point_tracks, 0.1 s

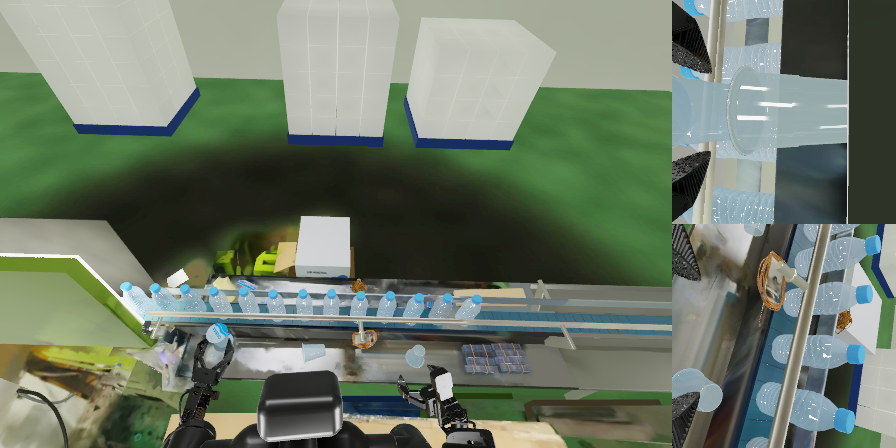R 251 478 1013, -25 -17 95, 95 -23 21, 95. L -435 420 1147, 14 -82 55, -99 -11 8, 71. Camera 1270, 2 -68 -74
0: (431.5, 393.3, 0.899)
1: (395.9, 373.7, 1.001)
2: (426.9, 362.4, 1.025)
10: (208.5, 370.6, 1.081)
11: (208.5, 334.1, 1.150)
12: (231.9, 337.6, 1.143)

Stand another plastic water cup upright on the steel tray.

10: (208.9, 371.1, 1.082)
11: (207.6, 334.5, 1.152)
12: (233.8, 338.4, 1.145)
